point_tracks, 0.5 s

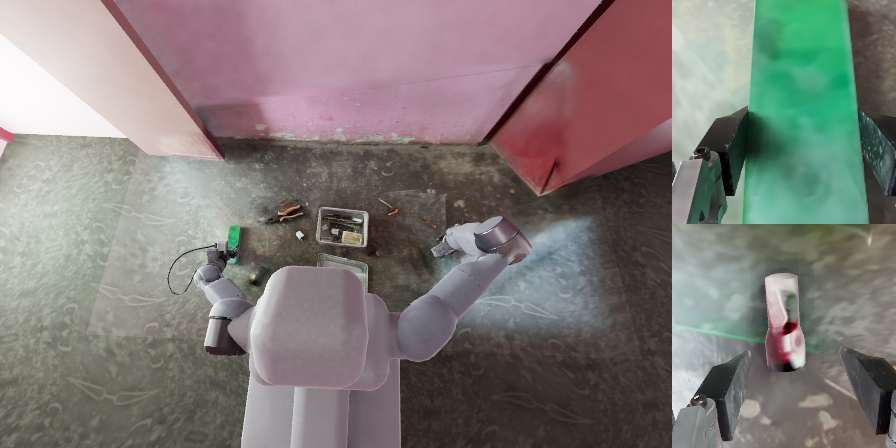R 523 116 1382, 15 21 97, -55 -79 26, 58. L -527 108 1444, 1 -37 93, 100 1 -1, 58. Camera 1433, -1 -30 -95
0: (448.5, 244.2, 1.266)
1: (447.9, 254.2, 1.372)
2: (437.6, 241.2, 1.392)
10: (224.0, 256.4, 1.333)
11: (240.5, 245.3, 1.444)
12: (225.4, 245.1, 1.444)

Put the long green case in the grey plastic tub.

0: (449.9, 244.7, 1.267)
1: (449.3, 254.6, 1.372)
2: (439.0, 241.7, 1.393)
10: (224.1, 256.4, 1.333)
11: (236.6, 245.2, 1.444)
12: (229.3, 245.1, 1.444)
